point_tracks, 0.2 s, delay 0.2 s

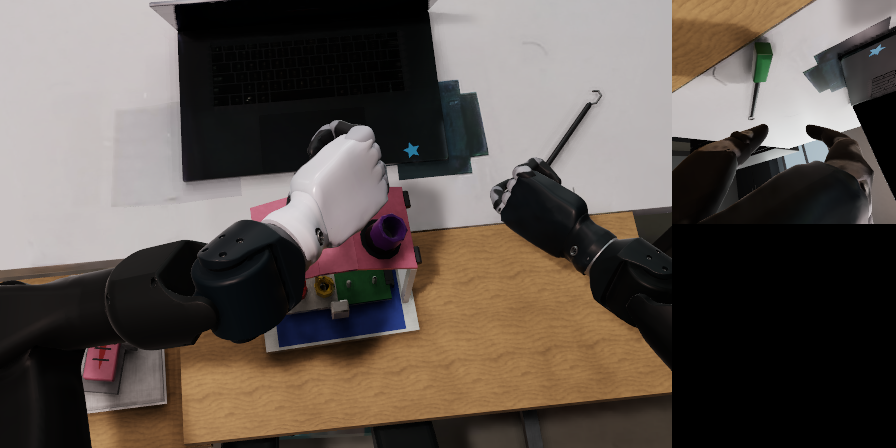R 236 -40 1092, 10 -37 93, -91 -42 -7, 32, tips 10 91 162, 11 146 178, -5 100 117, -19 108 113, -38 117 111. L -6 -55 862, -28 -32 91, 94 -30 18, 36, tips 10 100 159, 11 159 162, 26 112 111, 34 109 111, 57 108 108. Camera 1117, 0 -37 -93
0: (536.4, 227.9, 0.981)
1: (543.9, 200.9, 1.094)
2: (506.8, 183.4, 1.090)
3: (0.010, 0.091, 0.162)
4: (0.011, 0.146, 0.178)
5: (-0.005, 0.100, 0.117)
6: (-0.019, 0.108, 0.113)
7: (-0.038, 0.117, 0.111)
10: (368.1, 205.3, 0.754)
11: (356.8, 160.3, 0.867)
12: (303.5, 176.4, 0.857)
13: (0.010, 0.100, 0.159)
14: (0.011, 0.159, 0.162)
15: (0.026, 0.112, 0.111)
16: (0.034, 0.109, 0.111)
17: (0.057, 0.108, 0.108)

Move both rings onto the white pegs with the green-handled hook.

0: (535.2, 225.5, 1.004)
1: (555.5, 194.9, 1.110)
2: (512.8, 179.1, 1.112)
4: (0.011, 0.145, 0.178)
10: (374.8, 191.0, 0.756)
11: (339.2, 161.5, 0.868)
12: (320.5, 167.5, 0.863)
13: (0.010, 0.099, 0.159)
